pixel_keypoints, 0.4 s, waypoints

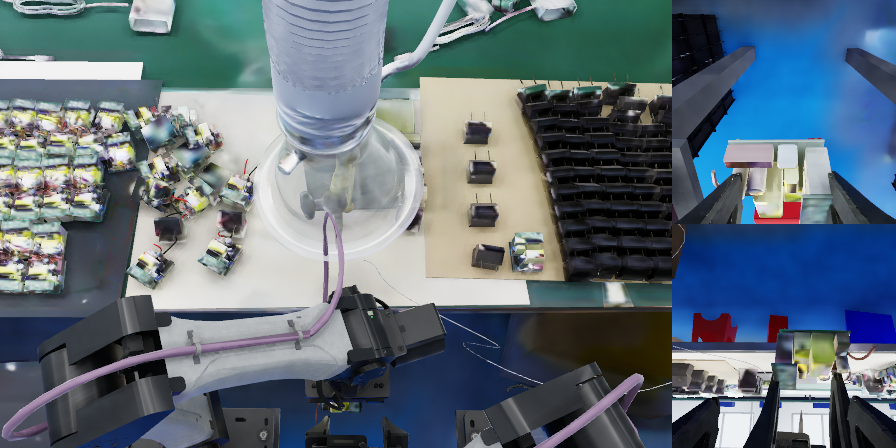R 26 257 791, 2 -32 95, -100 -1 2, 68. L 9 216 835, -5 44 90, 100 1 5, 42. Camera 909, 0 -41 -91

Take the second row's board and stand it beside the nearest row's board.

R520884498554801498482801497 L519704493534733493496734496
